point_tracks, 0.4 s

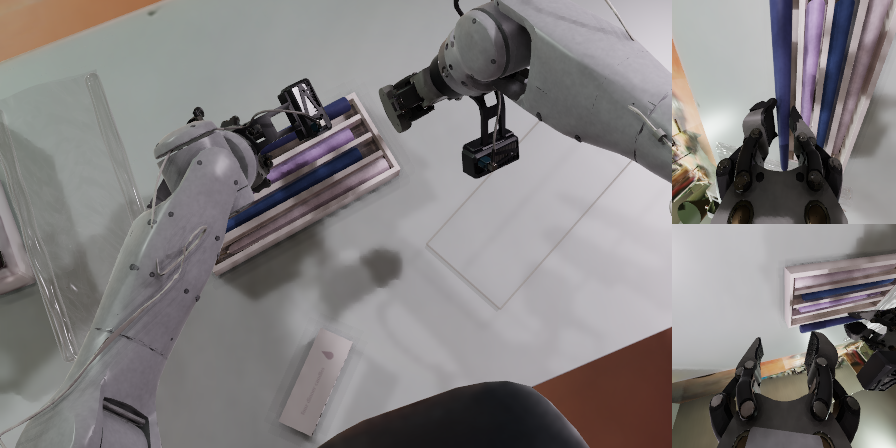R 94 -150 1224, -34 19 92, -83 40 -39, 61. L -100 -96 1269, 16 -19 97, 47 88 9, 16. Camera 1288, 0 -21 -98
0: (454.4, 72.5, 1.113)
1: (436.6, 92.8, 1.240)
2: (385.2, 115.7, 1.208)
10: (234.5, 162.0, 1.152)
11: (265.5, 162.5, 1.270)
12: (252.4, 138.0, 1.267)

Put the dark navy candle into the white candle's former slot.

0: (454.2, 72.4, 1.113)
1: (436.4, 92.8, 1.239)
2: (385.3, 115.6, 1.208)
10: (243.2, 159.9, 1.162)
11: (266.8, 157.4, 1.281)
12: (259.7, 143.7, 1.279)
